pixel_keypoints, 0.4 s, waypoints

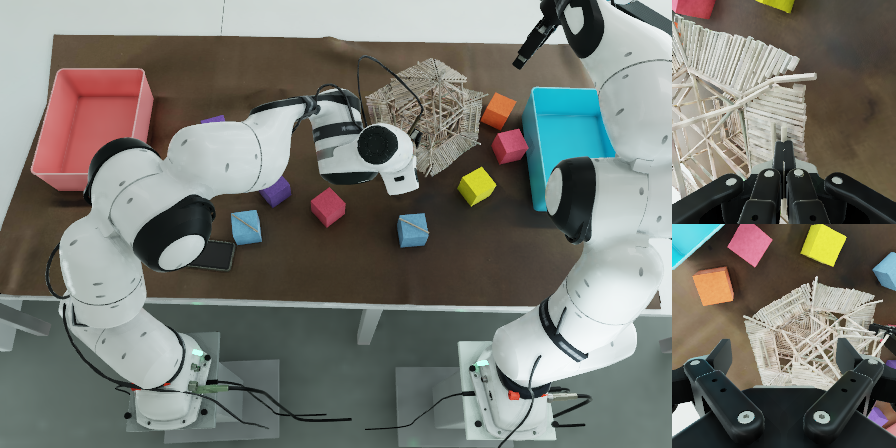R 407 -360 1091, -23 47 85, -60 63 -50, 88. L 174 -161 1214, 30 -6 95, -50 84 21, 3. Camera 1197, 1 -39 -92

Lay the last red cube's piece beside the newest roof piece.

R720183500 L563396501571406500574397501
